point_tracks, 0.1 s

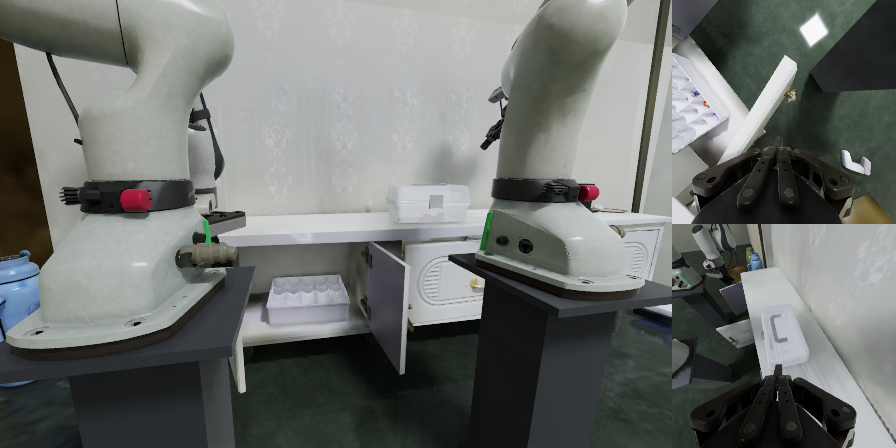R 504 -265 911, -61 76 22, 12 -19 97, 0. L -307 139 634, -2 98 22, -41 19 -89, 0. Camera 498, 0 -98 -19
0: (512.0, 115.6, 0.884)
1: (486.2, 145.4, 0.902)
2: (483.8, 146.0, 0.921)
10: (201.1, 233.9, 0.608)
11: (202.1, 284.9, 0.625)
12: (209.2, 281.6, 0.643)

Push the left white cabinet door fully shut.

10: (220.3, 233.3, 0.613)
11: (221.0, 282.5, 0.638)
12: (228.0, 279.0, 0.655)
